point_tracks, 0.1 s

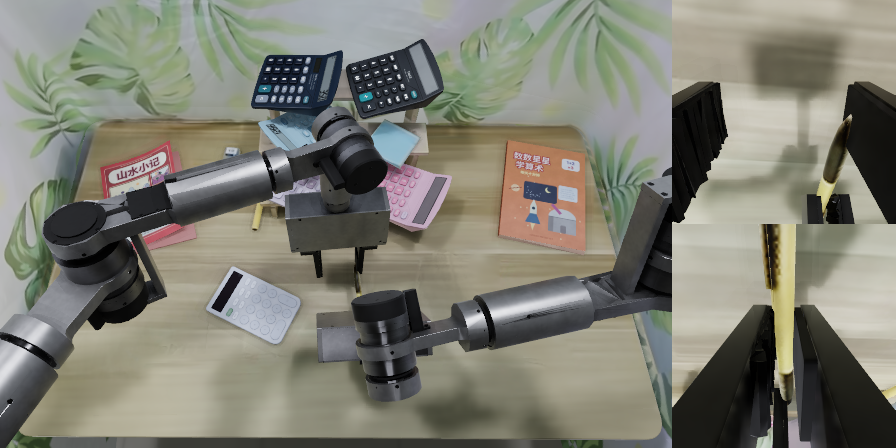R 40 140 744, -5 -4 100, -100 5 -5, 9. L 4 67 777, 2 59 80, 100 -9 4, 56. Camera 779, 1 -46 -89
0: (371.0, 332.9, 0.624)
1: (370.9, 312.1, 0.745)
2: (352.6, 313.2, 0.744)
10: (337.3, 220.8, 0.680)
11: (361.7, 262.5, 0.778)
12: (315.5, 266.6, 0.775)

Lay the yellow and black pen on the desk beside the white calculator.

0: (370.5, 330.4, 0.626)
1: (367.3, 311.4, 0.746)
2: (354.7, 312.1, 0.745)
10: (336.2, 218.9, 0.681)
11: (360.0, 259.2, 0.781)
12: (314.7, 264.5, 0.776)
